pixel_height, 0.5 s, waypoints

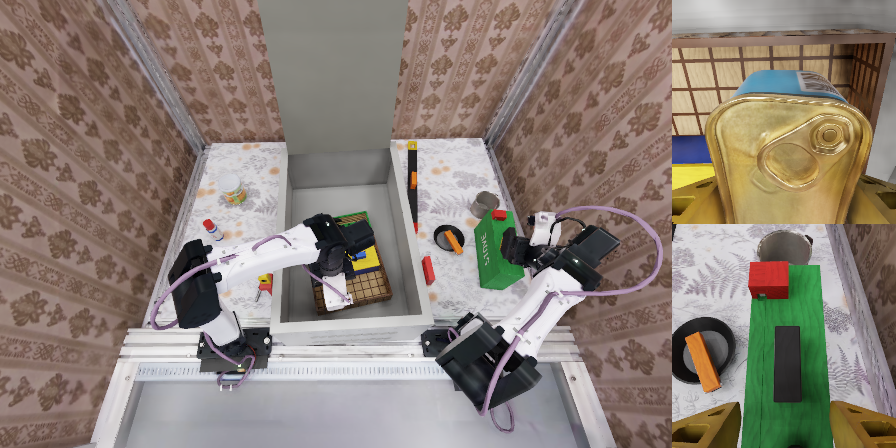R 445 669 321, 8 71 70, 99 1 -12, 44. L -29 731 254, 0 100 0, -98 0 -21, 54. Camera 845, -3 87 50, 100 3 0

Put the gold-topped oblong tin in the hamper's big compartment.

R518243177500500500499 L331282092501500498460
